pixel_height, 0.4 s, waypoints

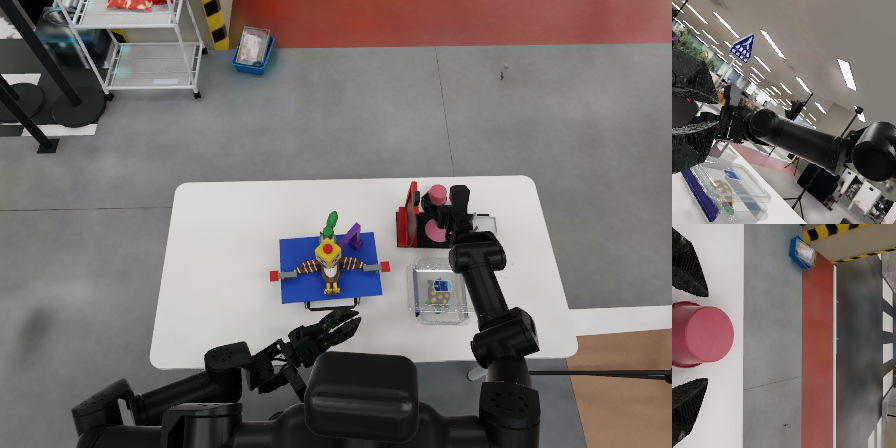R 339 1240 742, -3 50 86, 100 1 4, 75. L 53 1071 296, 86 -8 50, 35 81 -47, 18. Camera 1280, 0 89 45, 100 -1 0

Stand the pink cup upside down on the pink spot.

R439192035500500500497 L356316209500500500499
